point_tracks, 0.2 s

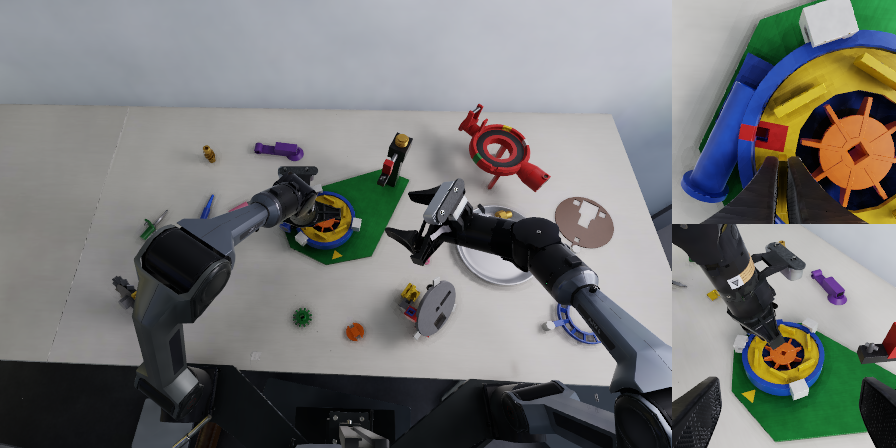R 123 -17 710, -73 -21 65, 54 -76 36, 79. L -71 -12 907, 1 19 98, 100 2 -2, 5. Camera 871, 0 -42 -91
0: (467.2, 229.0, 0.633)
1: (390.7, 235.6, 0.693)
2: (416.9, 194.1, 0.728)
10: (299.8, 206.8, 0.789)
11: (310.5, 218.9, 0.906)
12: (299.8, 218.6, 0.907)

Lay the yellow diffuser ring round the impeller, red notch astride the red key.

0: (467.2, 229.0, 0.633)
1: (390.6, 235.7, 0.693)
2: (417.0, 194.0, 0.728)
10: (299.8, 206.8, 0.789)
11: (309.5, 218.8, 0.906)
12: (300.8, 218.6, 0.907)
